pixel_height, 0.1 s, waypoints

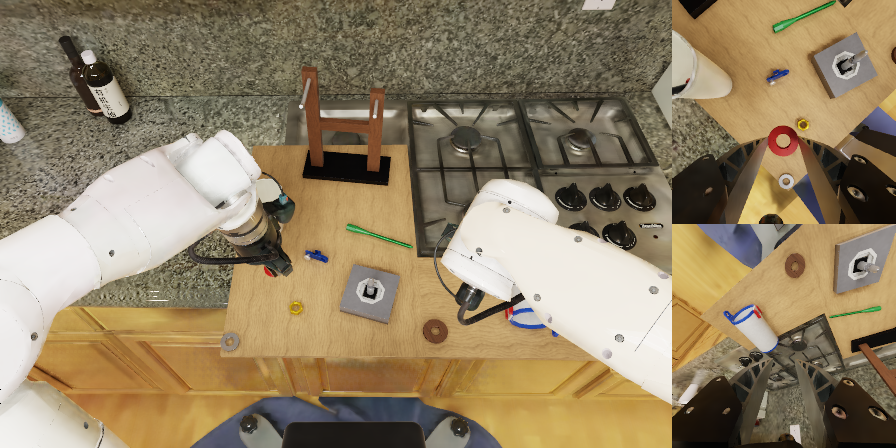R 223 633 372, 26 87 42, -83 -3 56, 30. L -134 736 418, 13 99 10, 69 -1 -72, 35. Camera 877, -2 82 57, 100 3 0

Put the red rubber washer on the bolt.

R494256243500499499501 L291270145502500499495
